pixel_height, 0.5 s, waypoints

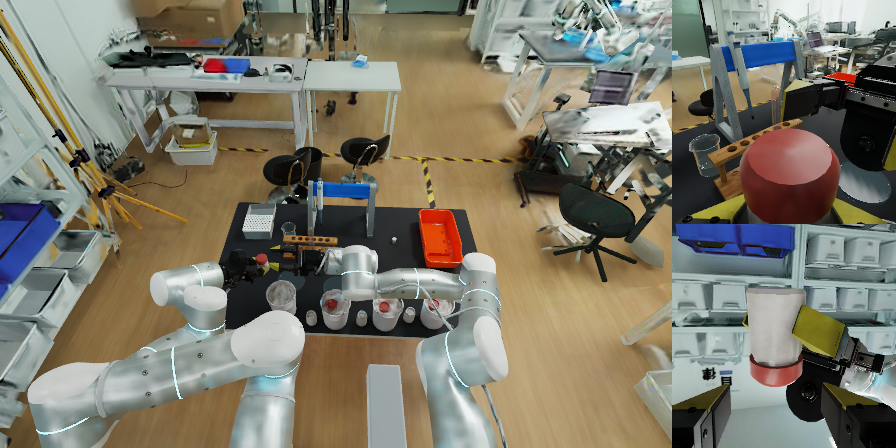R -226 1002 735, -98 -18 -5, 5 0 -100, 60. L -269 1044 730, 64 50 59, 68 0 -73, 41. Camera 1269, 0 75 67, 100 0 0

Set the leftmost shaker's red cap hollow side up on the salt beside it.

R262259264500500500499 L262265225500500500484
